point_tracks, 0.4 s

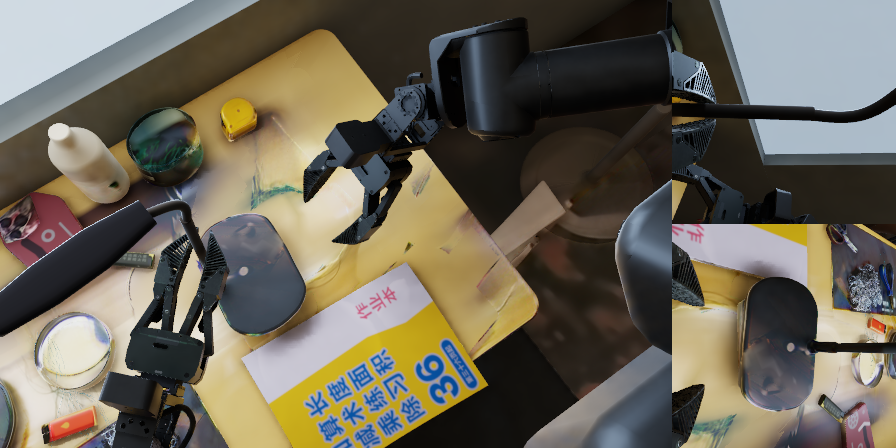R -24 -3 933, -55 58 59, -56 -79 26, 71. L -157 17 754, 20 -93 32, 98 21 -2, 15. Camera 954, 0 -31 -95
0: (367.8, 170.1, 0.862)
1: (337.1, 247.1, 0.921)
2: (302.9, 197.9, 0.945)
10: (174.0, 338.6, 0.716)
11: (217.2, 241.7, 0.754)
12: (188.1, 235.6, 0.754)

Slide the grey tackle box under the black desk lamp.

0: (367.8, 170.2, 0.862)
1: (337.3, 247.5, 0.921)
2: (302.6, 197.6, 0.945)
10: (173.7, 337.8, 0.719)
11: (210.6, 240.1, 0.757)
12: (194.1, 236.6, 0.758)
